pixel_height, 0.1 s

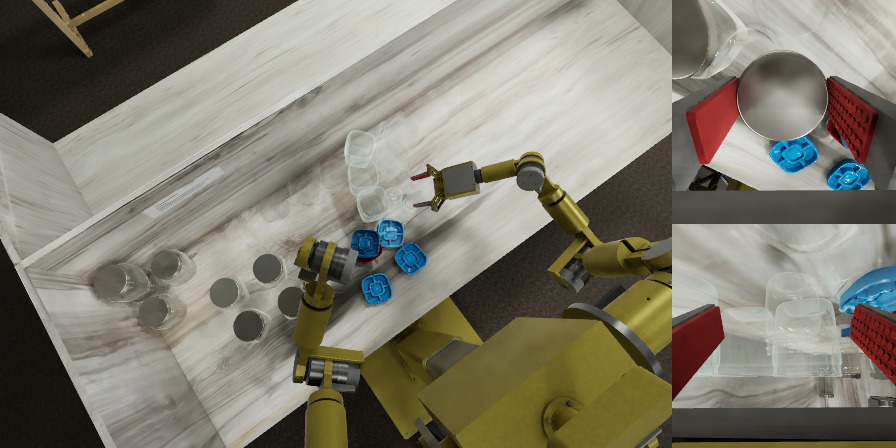R 246 1191 365, -80 60 -5, 6 0 -100, 81. L -52 1082 105, 1 100 0, 34 0 94, 55. Camera 1257, 0 98 22, 100 0 0

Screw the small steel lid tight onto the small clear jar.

R411194060500500500491 L318270176501500500487
